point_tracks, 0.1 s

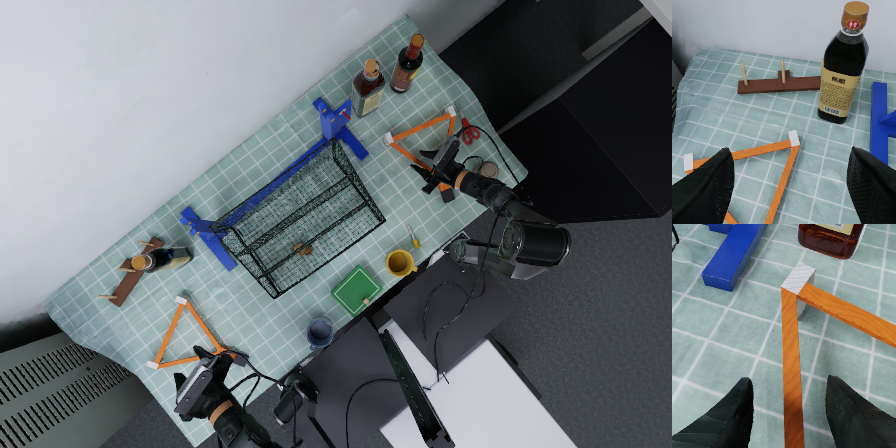R 231 -175 1031, -63 -45 64, 56 -83 -3, 39. L -304 292 777, -69 -43 58, 58 -81 9, 59. Camera 1085, 0 -4 -100
0: (455.9, 176.5, 0.955)
1: (413.6, 169.7, 1.032)
2: (425.8, 151.7, 1.030)
10: (219.1, 405.4, 0.707)
11: (201.4, 348.4, 0.781)
12: (178.2, 380.3, 0.774)

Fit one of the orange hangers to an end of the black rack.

0: (447.2, 172.1, 0.973)
1: (406.1, 165.3, 1.049)
2: (418.3, 147.2, 1.046)
10: (219.0, 405.4, 0.707)
11: (201.6, 348.2, 0.781)
12: (177.9, 380.7, 0.774)
